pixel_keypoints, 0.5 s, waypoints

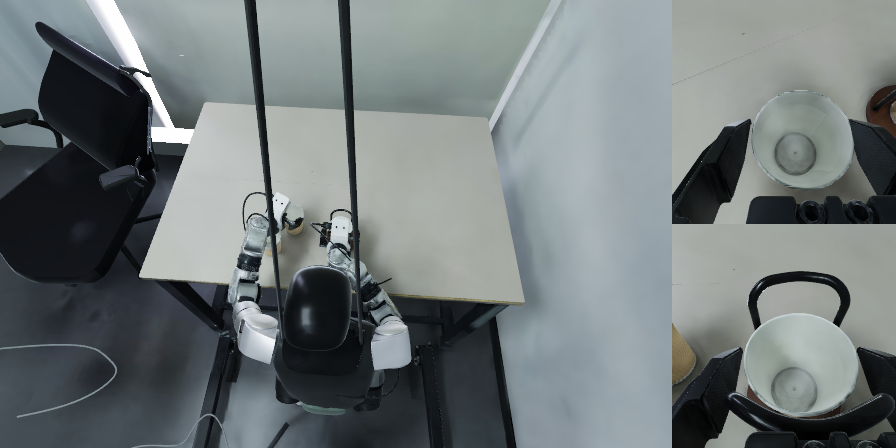R 14 14 1087, 9 -57 81, 100 9 -5, 82. L -134 -33 1110, 45 -29 84, 83 49 -27, 72. Camera 1029, 1 -51 -86

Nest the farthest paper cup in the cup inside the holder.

R503541481486500480523502482 L434501499468494501446476499
